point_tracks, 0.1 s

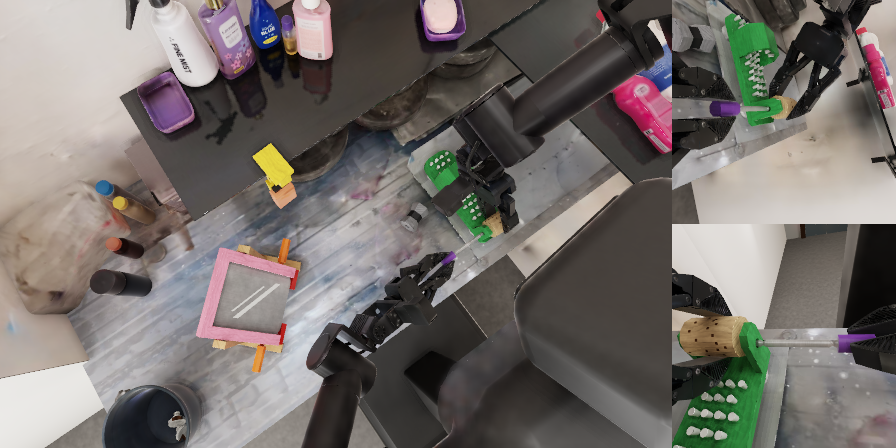R 381 -4 898, 44 57 69, -46 -52 72, 44. L 250 84 888, 74 -52 43, 55 83 8, 18. Camera 950, 0 -22 -98
0: (491.7, 189.6, 0.815)
1: (510.8, 229.6, 0.875)
2: (489.9, 215.4, 0.921)
10: (410.7, 291.7, 0.837)
11: (449.2, 267.3, 0.890)
12: (440.6, 253.7, 0.886)

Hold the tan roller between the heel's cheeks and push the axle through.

0: (490.9, 190.1, 0.818)
1: (502.6, 225.0, 0.893)
2: (496.0, 220.5, 0.908)
10: (410.6, 291.8, 0.837)
11: (447.1, 264.1, 0.889)
12: (442.6, 256.9, 0.887)
